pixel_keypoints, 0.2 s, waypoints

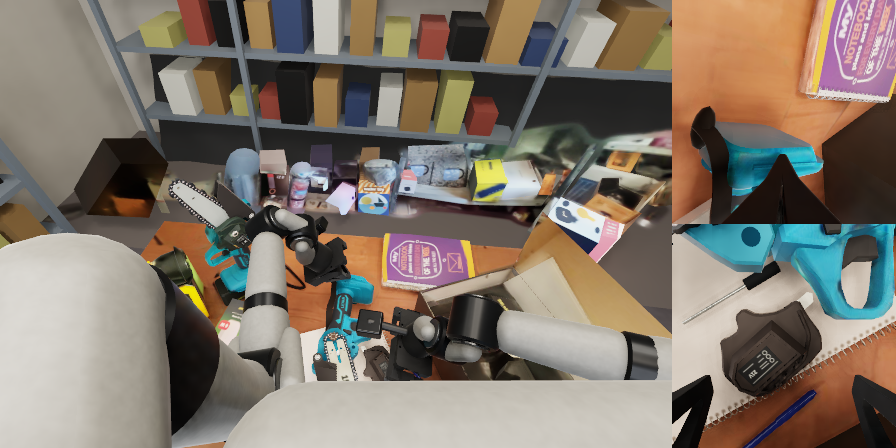R 110 253 640, -32 57 76, 22 -73 64, 88. L 25 113 748, 61 44 66, 78 -48 -39, 0. Base. Camera 702, 0 -70 -72

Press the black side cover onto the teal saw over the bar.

R587665508551740505558653510 L477548502514577502507583501 B500500500
